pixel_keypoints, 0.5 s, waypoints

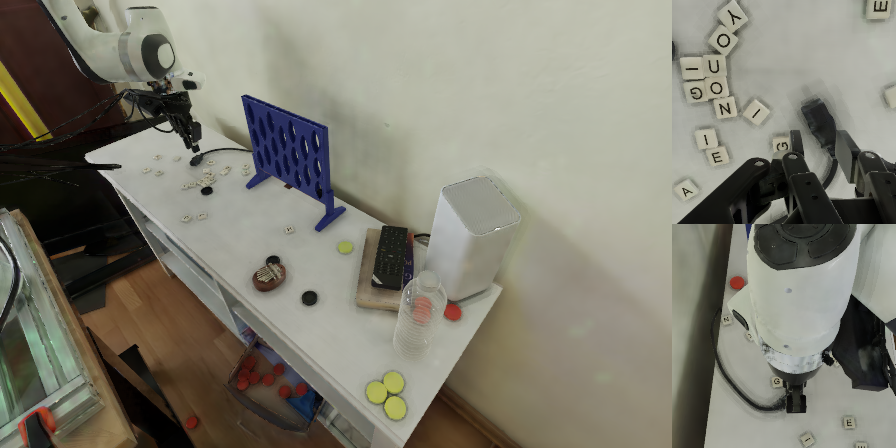R -418 -227 978, 4 71 71, -78 -42 46, 29. Camera 569, -3 -72 -69

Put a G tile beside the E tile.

R360333521378393521368387515
